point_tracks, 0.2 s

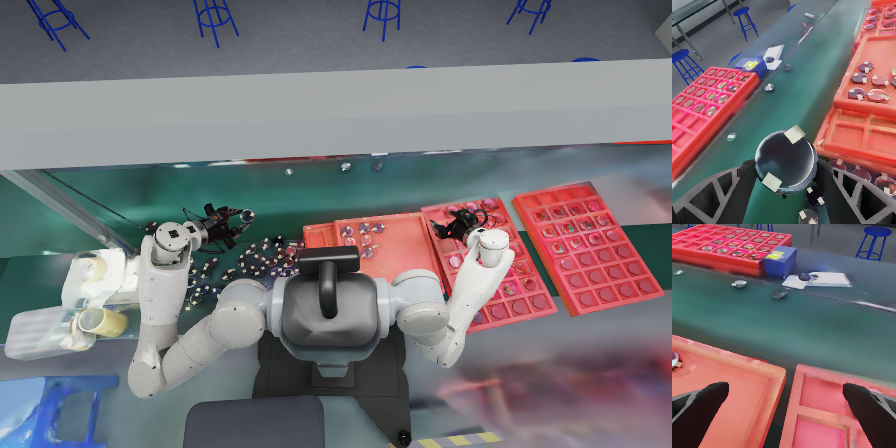R 373 -18 1211, -36 -40 84, 90 -39 20, 82. L -285 -17 1062, 57 -26 78, 54 83 -13, 39. Camera 1253, 0 -46 -89
0: (465.0, 233.2, 1.110)
1: (429.6, 224.5, 1.201)
2: (454.0, 213.4, 1.222)
10: (210.1, 228.9, 0.968)
11: (248.4, 226.4, 1.058)
12: (238.7, 210.6, 1.065)

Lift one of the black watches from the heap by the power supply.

10: (217.7, 214.5, 0.955)
11: (254.0, 210.1, 1.044)
12: (251.4, 204.2, 1.046)
